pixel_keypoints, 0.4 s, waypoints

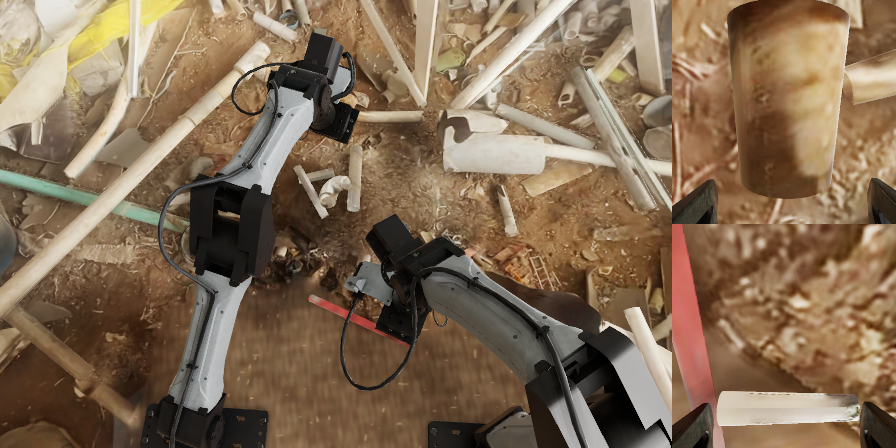R 117 154 781, 0 41 91, 42 -82 38, 72. L -15 -201 901, 17 0 99, 93 35 -16, 78. Camera 801, -1 -38 -93

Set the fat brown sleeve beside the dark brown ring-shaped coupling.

R577604500556667500576597500 L482339545519359537474336537
